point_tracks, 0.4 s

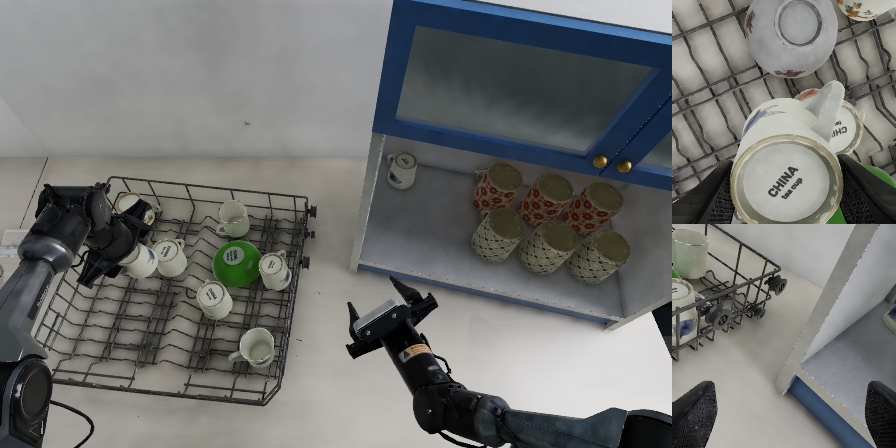R 67 127 754, -36 -55 75, 85 -52 2, 81. L -374 54 777, -12 35 93, 45 -82 36, 54. Camera 871, 4 -52 -85
0: (406.6, 349.1, 0.663)
1: (349.3, 311.6, 0.753)
2: (398.4, 281.1, 0.755)
10: (103.9, 232.2, 0.665)
11: (142.1, 237.0, 0.790)
12: (116.5, 271.5, 0.764)

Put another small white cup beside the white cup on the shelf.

0: (389.3, 364.6, 0.632)
1: (325.4, 328.6, 0.713)
2: (372.8, 289.5, 0.716)
10: (145.2, 225.5, 0.653)
11: (180.1, 231.0, 0.776)
12: (158.3, 258.8, 0.759)
